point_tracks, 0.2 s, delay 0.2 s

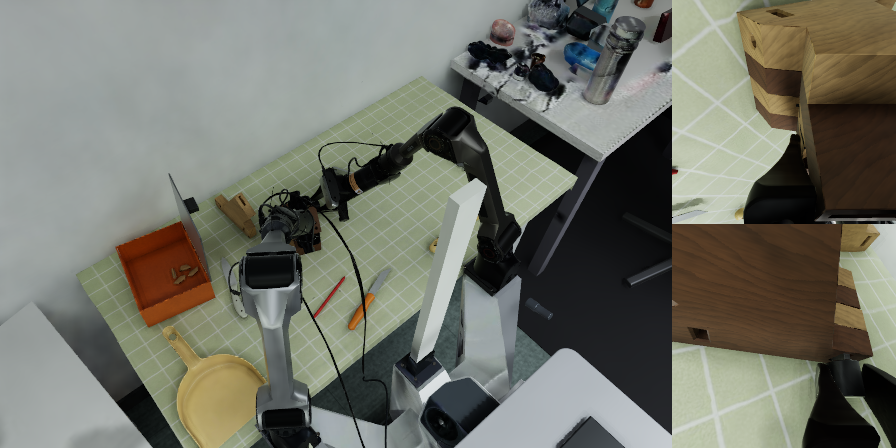R -53 -49 1451, -76 38 52, -28 -92 26, 28. L -61 -7 1331, 25 -5 97, -25 -97 2, 64. Camera 1147, 0 -61 -79
0: (351.2, 186.3, 1.389)
1: (318.2, 213.6, 1.445)
2: (313.3, 197.1, 1.458)
10: (294.6, 223.1, 1.215)
11: (306.4, 204.1, 1.332)
12: (315.0, 237.8, 1.330)

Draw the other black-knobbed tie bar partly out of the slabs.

0: (362.4, 183.8, 1.392)
1: (328.5, 209.2, 1.450)
2: (324.6, 196.6, 1.460)
10: (294.4, 223.7, 1.216)
11: (306.8, 207.1, 1.333)
12: (314.2, 236.2, 1.332)
